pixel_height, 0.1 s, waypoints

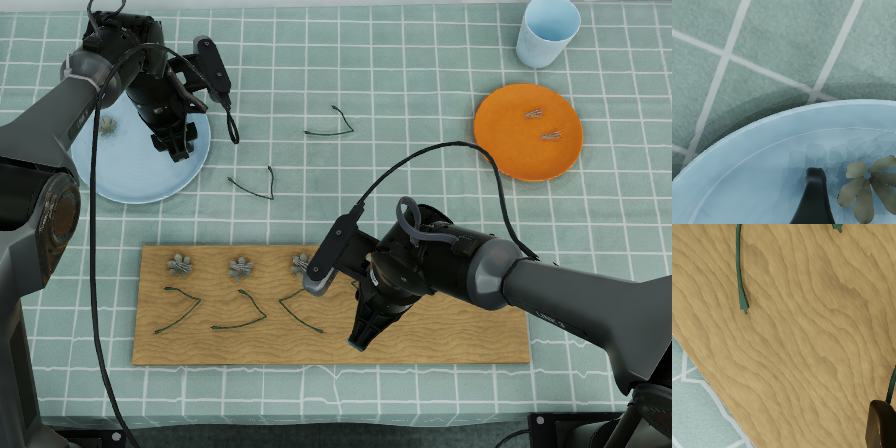R 62 787 188, -11 99 6, 51 0 86, 2. L -192 827 423, 7 100 2, 36 0 -93, 43. Camera 847, 2 94 34, 100 -2 0

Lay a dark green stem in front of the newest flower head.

R368322037501497501498 L180133018501500500500
